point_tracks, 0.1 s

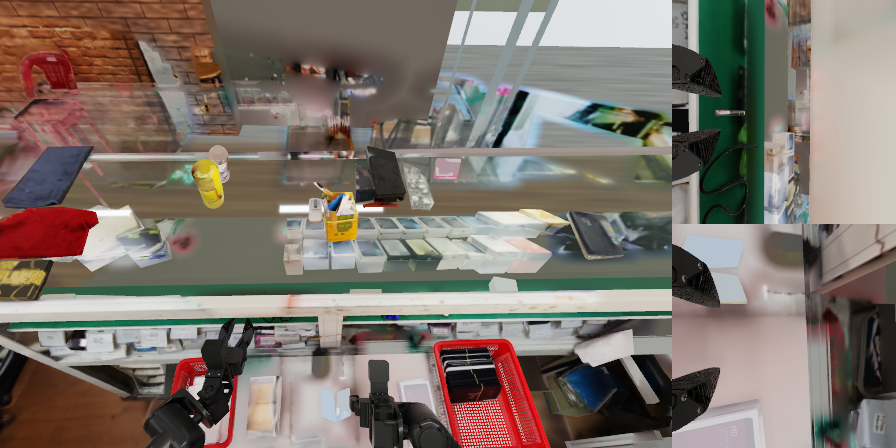R 96 496 934, -1 25 97, 100 2 0, 62. L -285 291 980, 1 -51 86, 100 1 -1, 32. Camera 1130, 0 -62 -78
0: (374.8, 410.3, 0.818)
1: (355.4, 397.5, 0.934)
2: (384.1, 398.2, 0.934)
10: (229.4, 355.5, 0.877)
11: (249.7, 321.3, 0.980)
12: (232.2, 321.1, 0.980)

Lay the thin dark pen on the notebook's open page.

0: (386.6, 411.0, 0.810)
1: (366.1, 397.7, 0.926)
2: (395.0, 398.7, 0.925)
10: (229.4, 355.2, 0.876)
11: (249.5, 320.8, 0.979)
12: (232.3, 320.7, 0.979)
